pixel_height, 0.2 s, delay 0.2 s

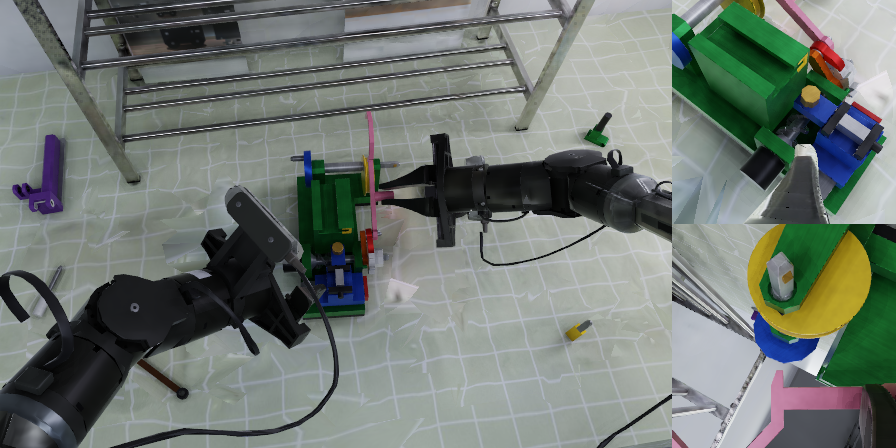R 73 576 357, -88 44 17, 6 46 -88, 13. L -42 515 223, 54 68 50, 66 2 -75, 60. Camera 676, 0 88 48, 100 0 0

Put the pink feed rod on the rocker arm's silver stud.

R392198098487499499487 L297270161500500500499
